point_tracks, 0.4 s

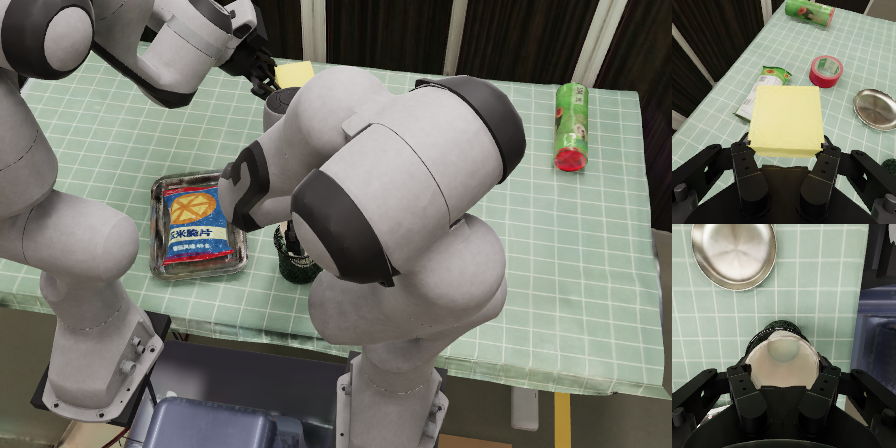R -59 16 1253, 1 58 82, -16 81 -57, 65. L -99 -261 1349, 64 33 70, 22 79 -58, 61. Camera 1155, 0 -58 -82
0: (298.8, 191.4, 1.155)
1: (306.8, 214.0, 1.277)
2: (297.9, 253.0, 1.229)
10: (238.0, 55.4, 1.266)
11: (288.1, 101.4, 1.326)
12: (280.5, 72.6, 1.373)

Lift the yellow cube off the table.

0: (295.7, 190.9, 1.164)
1: (303.4, 213.7, 1.286)
2: (294.4, 252.2, 1.237)
10: (240.9, 64.4, 1.238)
11: (287.7, 117.2, 1.290)
12: (288.7, 86.3, 1.337)
